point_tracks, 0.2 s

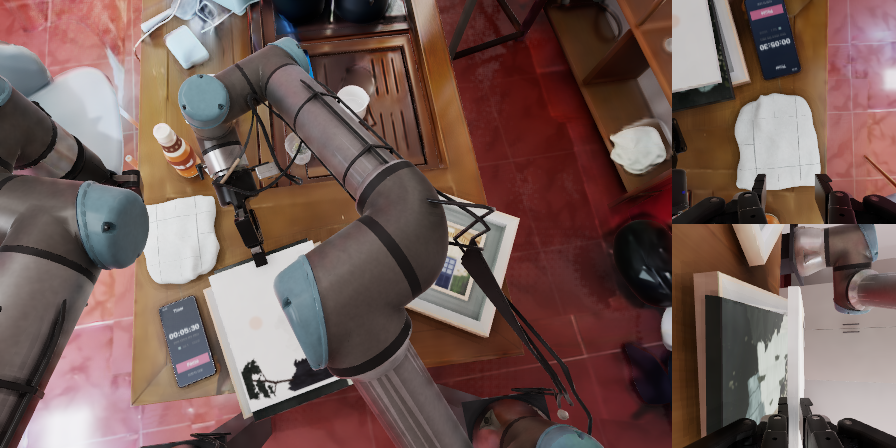R -142 67 766, 33 95 2, 7 0 -100, 12. L -350 -31 659, 0 30 95, -99 13 -4, 43. Camera 851, 0 -30 -95
0: (239.9, 199.4, 0.764)
1: (261.8, 258.7, 0.782)
2: (259.7, 260.2, 0.750)
10: (75.5, 174.5, 0.544)
11: (100.9, 207.4, 0.658)
12: (140.4, 202.6, 0.660)

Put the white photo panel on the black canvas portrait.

0: (240.0, 200.0, 0.767)
1: (261.6, 258.8, 0.785)
2: (260.5, 260.2, 0.765)
10: (75.5, 174.5, 0.545)
11: (100.7, 207.4, 0.658)
12: (140.5, 202.5, 0.660)
